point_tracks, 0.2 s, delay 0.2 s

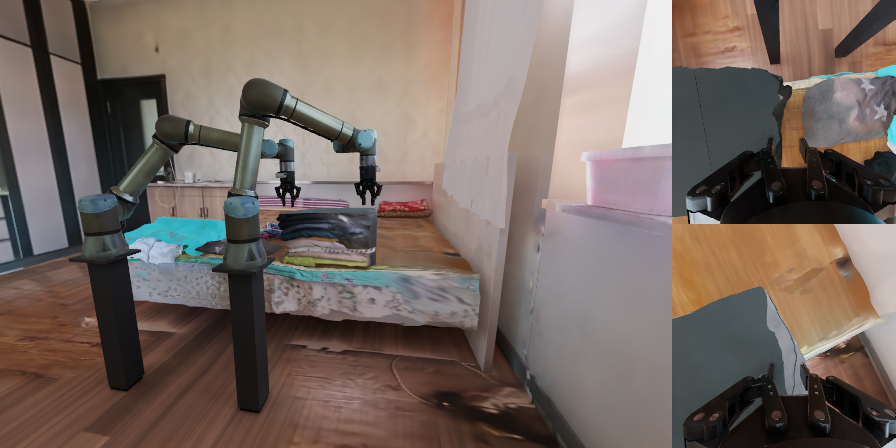R 151 -98 1306, 5 97 25, 80 11 -59, 43. L -246 -101 1450, 0 99 17, -96 -5 29, 45. Camera 438, 0 -98 -18
0: (367.9, 176.9, 1.275)
1: (362.6, 202.5, 1.324)
2: (374.4, 203.4, 1.287)
10: (287.7, 181.1, 1.430)
11: (282.7, 204.4, 1.460)
12: (294.1, 204.7, 1.441)

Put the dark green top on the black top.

0: (367.8, 177.8, 1.275)
1: (362.5, 203.3, 1.324)
2: (374.4, 204.3, 1.286)
10: (287.6, 182.0, 1.432)
11: (282.8, 205.2, 1.462)
12: (294.0, 205.6, 1.443)
